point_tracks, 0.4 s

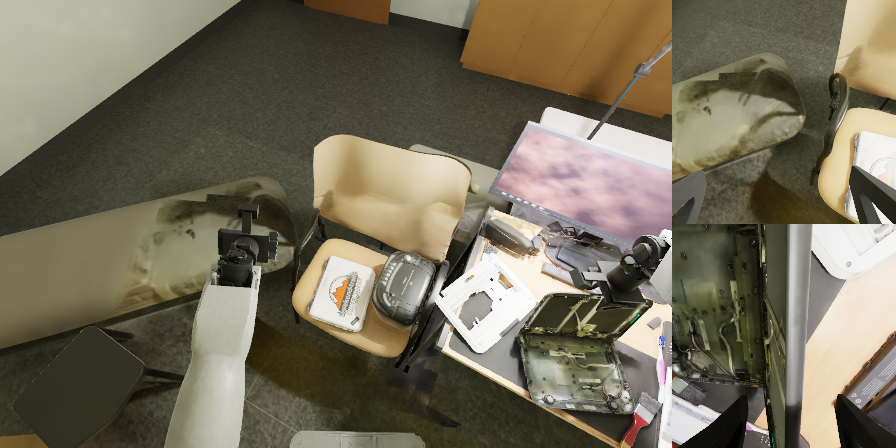R 654 185 833, 0 61 79, 7 -79 61, 55. L -214 28 844, -9 -31 95, 99 9 12, 90. Base. Camera 996, -1 -54 -84
0: (629.7, 274.2, 0.739)
1: (602.7, 311.9, 0.810)
2: (590.6, 284.5, 0.856)
10: (243.8, 253.7, 0.731)
11: (273.7, 236.8, 0.851)
12: (229.8, 233.1, 0.838)
base: (0.000, 0.000, 0.000)

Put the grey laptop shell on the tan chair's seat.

0: (629.4, 274.3, 0.740)
1: (597.7, 301.4, 0.828)
2: (594.5, 294.1, 0.841)
10: (243.8, 253.8, 0.731)
11: (273.7, 236.8, 0.851)
12: (229.9, 233.2, 0.838)
